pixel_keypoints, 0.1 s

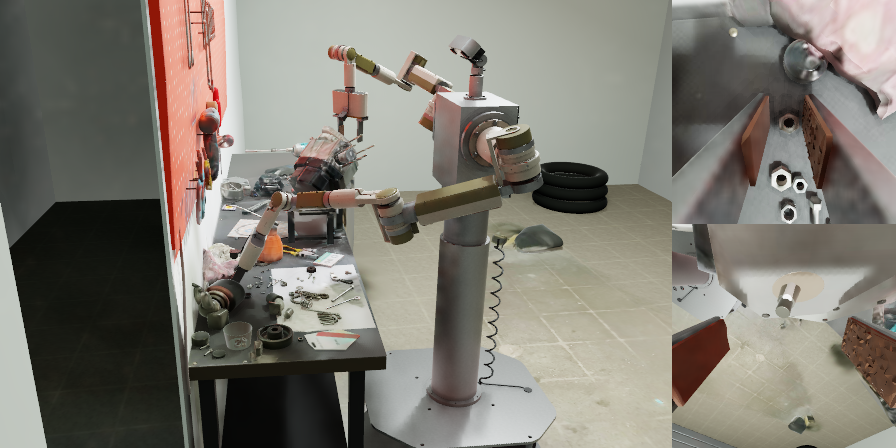R 53 -325 2367, 2 93 36, -74 -23 64, 84. L -312 176 1972, -48 82 30, -1 -35 94, 23. Camera 867, 0 -94 -34

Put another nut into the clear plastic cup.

R514322500525373500504367500 L417539501401582499399589503
